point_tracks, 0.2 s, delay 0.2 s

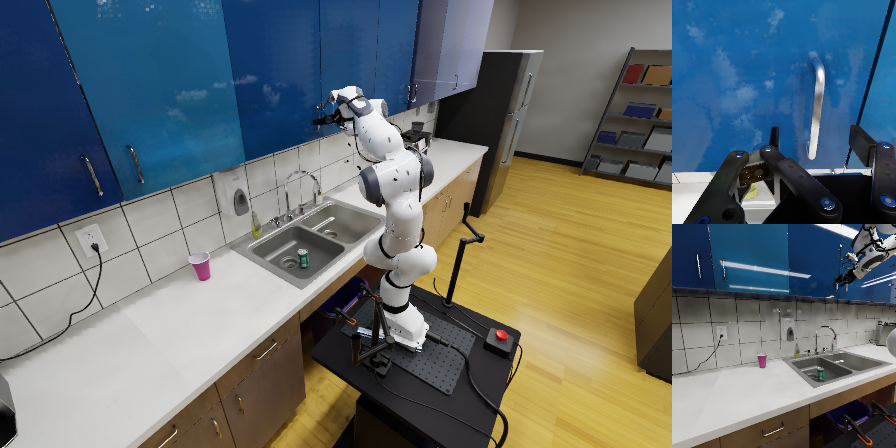R -74 -466 1408, -76 -8 64, 62 -40 68, 70. Camera 977, 0 -86 -51
0: (340.0, 117.4, 1.331)
1: (313.1, 122.8, 1.378)
2: (326.0, 119.4, 1.439)

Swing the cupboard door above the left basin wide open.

0: (338.6, 117.3, 1.335)
1: (315.0, 122.0, 1.397)
2: (321.7, 120.2, 1.429)
